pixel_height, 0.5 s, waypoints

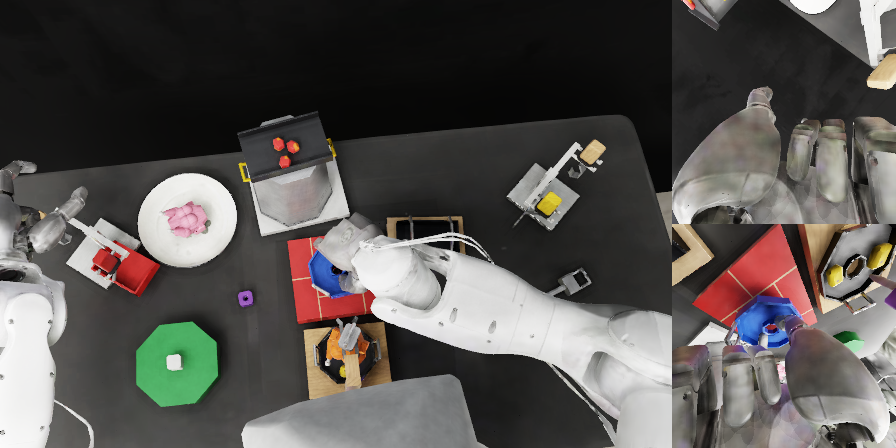R 4 1005 262, -3 100 -2, 40 -1 -92, 24, tips -40 -79 197, -39 -110 196, -19 -77 100, 0 -79 94, 19 -84 81. L -405 840 338, 35 62 70, -90 2 43, 74, tips -54 58 200, -53 144 200, -17 76 101, 2 78 95, 21 81 85. Camera 1073, 0 95 32, 100 0 0

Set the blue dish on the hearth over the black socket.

R339270061500500500488t500500500 L057189234500500499503t500501500i500499500r500500500
